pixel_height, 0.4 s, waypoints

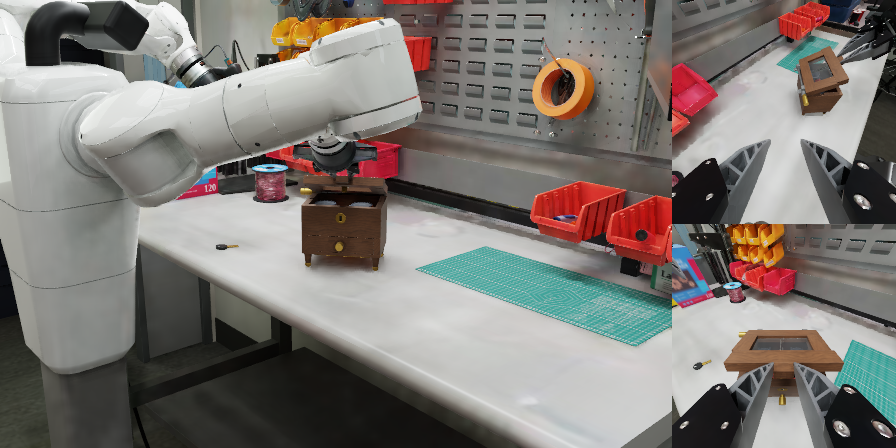R 11 288 1304, 15 60 79, 98 0 -18, 24. L -183 249 1518, 65 74 -17, -26 0 -97, 36. Camera 471, 0 28 96, 100 0 0

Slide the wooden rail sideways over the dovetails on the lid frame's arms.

R339177183500499501476 L250138222500500500499
